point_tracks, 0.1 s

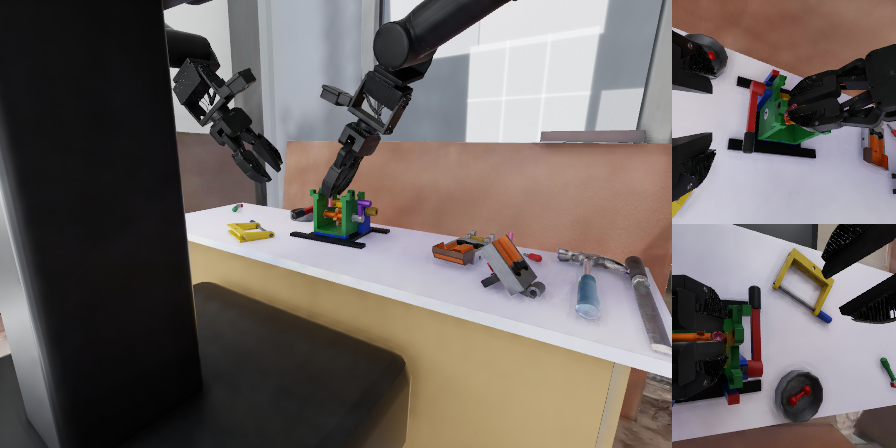R -9 -76 805, -45 76 47, 52 -20 83, 10. L -150 -121 817, 63 72 29, -30 57 -76, 40. Camera 231, 0 -97 -25
0: (356.7, 146.4, 0.749)
1: (328.5, 192.0, 0.792)
2: (335.4, 190.4, 0.817)
10: (235.9, 132.1, 0.782)
11: (266.3, 178.8, 0.794)
12: (277.7, 167.1, 0.840)

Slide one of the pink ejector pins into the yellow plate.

0: (356.9, 146.4, 0.751)
1: (330.0, 191.6, 0.798)
2: (334.5, 190.5, 0.815)
10: (235.9, 132.1, 0.782)
11: (266.2, 178.9, 0.794)
12: (277.8, 167.0, 0.840)
